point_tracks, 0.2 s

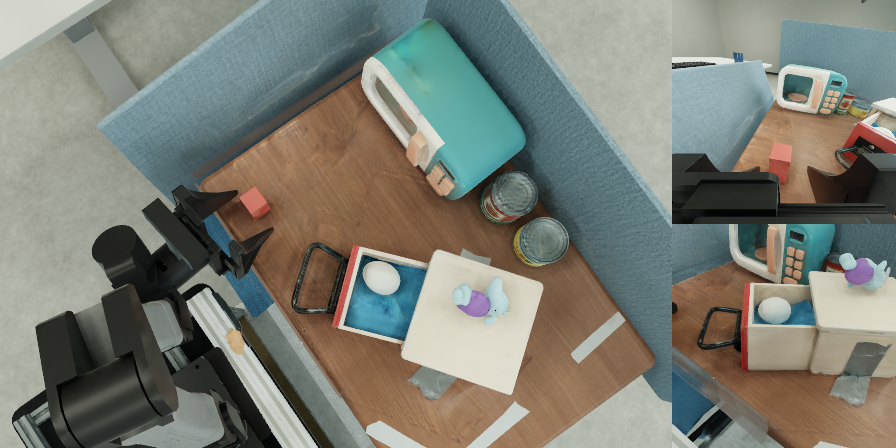R -123 -12 1009, 72 -63 29, 69 69 -21, 73. Camera 1029, 0 -14 -99
0: (182.3, 270.6, 0.975)
1: (227.2, 192.8, 1.019)
2: (271.0, 238.5, 0.999)

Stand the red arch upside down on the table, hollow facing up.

0: (179.5, 275.9, 0.934)
1: (222.1, 202.2, 1.004)
2: (269.5, 245.7, 0.983)
